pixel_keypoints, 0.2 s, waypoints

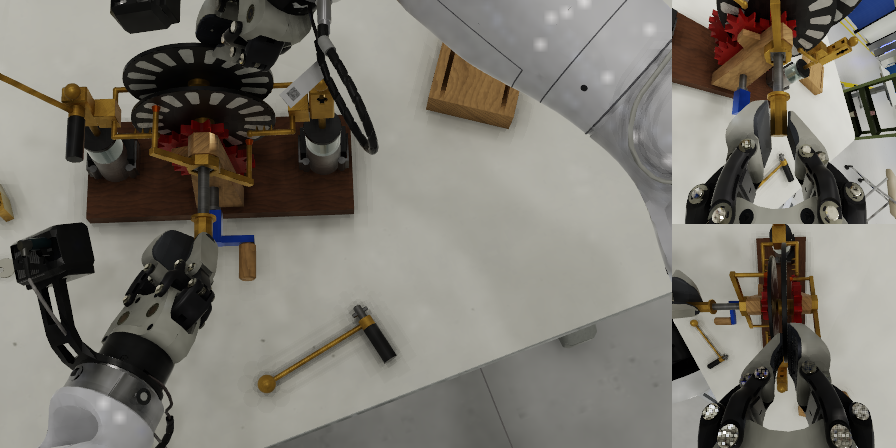R -88 -140 765, -49 29 82, -4 -95 32, 4. L -117 20 812, 32 -73 61, 72 -23 -66, 16. Camera 925, 0 -31 -95

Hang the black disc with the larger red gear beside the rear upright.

R458141510391263510391232508 L301706500371531507356539494
